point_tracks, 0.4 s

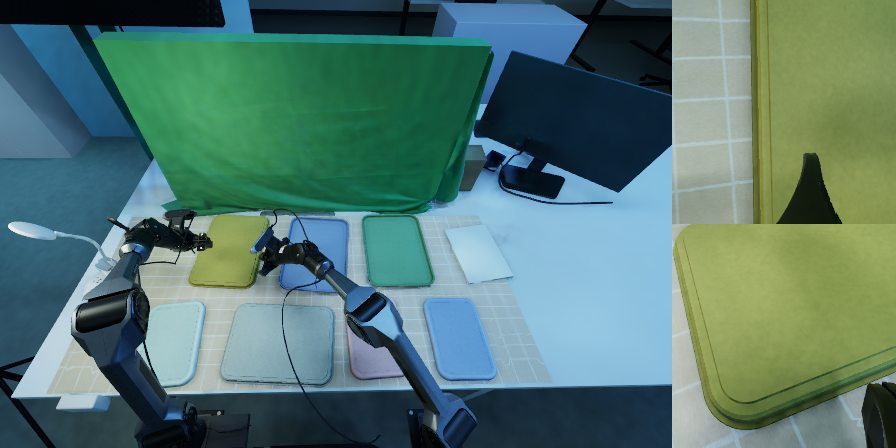R -243 109 947, -70 14 70, 43 -70 57, 0. L -433 65 913, 16 19 97, 99 -5 -15, 54. Camera 870, 2 -63 -78
0: (283.7, 254.8, 0.863)
1: (261.1, 259.3, 0.941)
2: (264.5, 254.7, 0.953)
10: (174.1, 238.9, 0.797)
11: (211.4, 243.8, 0.908)
12: (190.2, 244.8, 0.919)

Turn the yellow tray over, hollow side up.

0: (281.9, 255.5, 0.866)
1: (260.2, 259.9, 0.946)
2: (263.9, 255.5, 0.958)
10: (166.2, 243.5, 0.826)
11: (205.6, 248.6, 0.930)
12: (186.5, 250.3, 0.948)
